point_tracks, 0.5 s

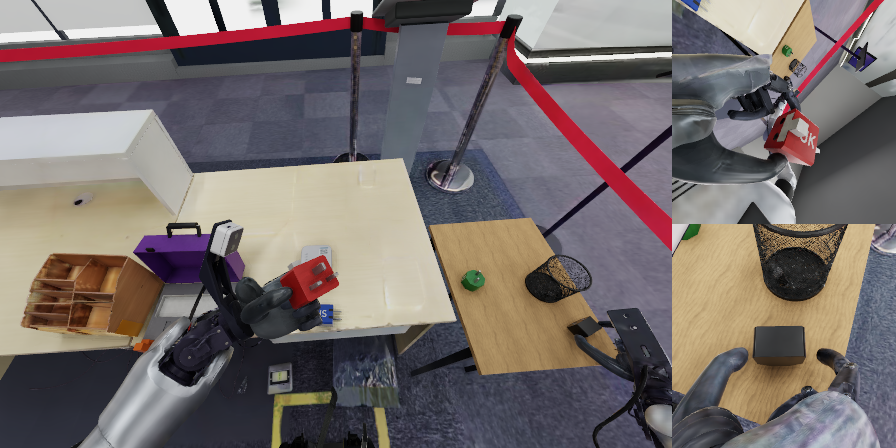R 573 241 549, -22 -2 97, 92 -33 20, 64, tips 72 70 134, 63 154 132, 38 110 68, 21 117 74, -1 120 70. L -39 77 319, 62 -25 -75, -71 23 -66, 47, tips 54 -90 137, 45 -156 139, 17 -116 74, -1 -125 83, -22 -128 77. Camera 638, -3 -58 -82
0: (677.9, 363.0, 0.432)
1: (579.5, 340.5, 0.541)
2: (606.2, 324.5, 0.558)
3: (0.072, 0.070, 0.134)
4: (0.063, 0.154, 0.132)
5: (0.038, 0.110, 0.068)
6: (0.021, 0.117, 0.074)
7: (-0.001, 0.120, 0.070)
10: (267.9, 288.9, 0.408)
11: (283.8, 294.4, 0.297)
12: (325.2, 274.3, 0.341)
13: (0.054, -0.090, 0.137)
14: (0.045, -0.156, 0.139)
15: (0.017, -0.116, 0.074)
16: (-0.001, -0.125, 0.083)
17: (-0.022, -0.128, 0.077)

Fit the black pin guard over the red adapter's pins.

0: (669.2, 360.0, 0.440)
1: (575.5, 337.5, 0.550)
2: (599.5, 323.4, 0.565)
3: (0.073, 0.077, 0.133)
10: (267.9, 288.9, 0.408)
11: (288.5, 292.2, 0.301)
12: (321.6, 276.1, 0.337)
